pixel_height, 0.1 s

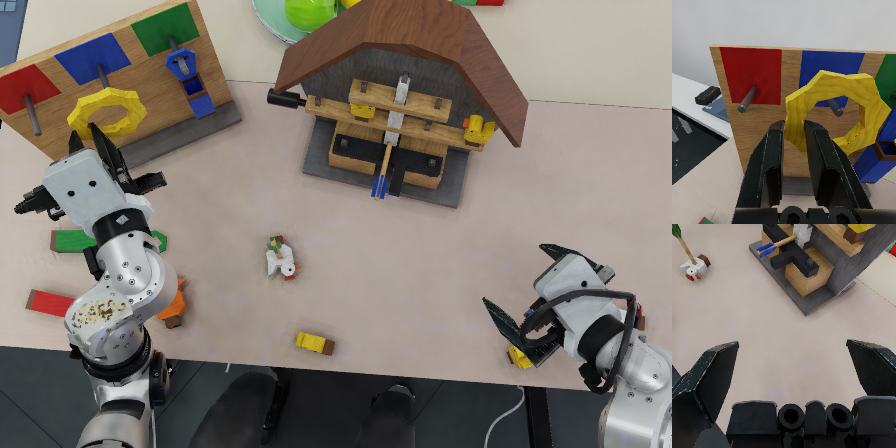R 196 677 106, -50 60 63, 74 -8 66, 82. L -251 606 239, -43 13 89, 90 -4 43, 15. Camera 820, 0 97 24, 100 0 0

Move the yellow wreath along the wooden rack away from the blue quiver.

L091140211498502500485
